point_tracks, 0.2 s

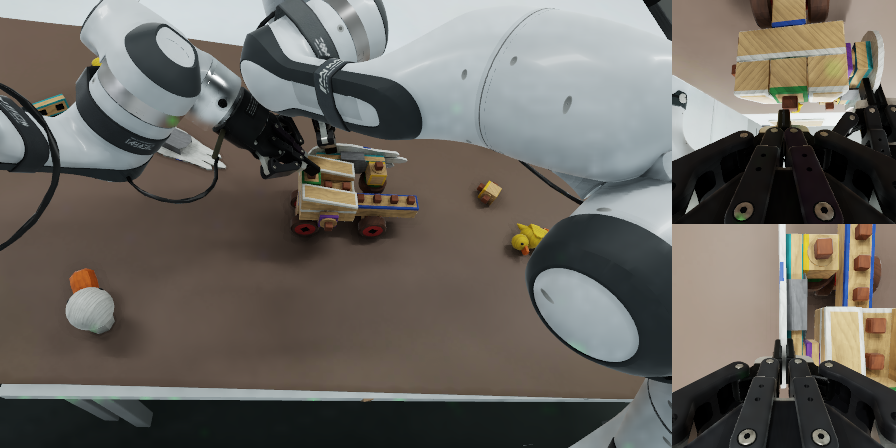R -11 -140 792, 14 52 84, 8 84 -54, 6. L -40 -89 705, 69 45 56, 10 -83 54, 0. Camera 714, 16 -52 -84
0: (318.1, 95.2, 0.691)
1: (329.5, 141.1, 0.799)
2: (330.5, 151.7, 0.785)
10: (251.3, 125.8, 0.637)
11: (312.1, 163.9, 0.710)
12: (310.5, 173.5, 0.699)

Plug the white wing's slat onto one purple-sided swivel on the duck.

0: (316.9, 101.7, 0.686)
1: (329.3, 150.3, 0.790)
2: (330.2, 158.5, 0.778)
10: (248.6, 135.9, 0.660)
11: (306.1, 172.4, 0.736)
12: (304.5, 181.8, 0.726)
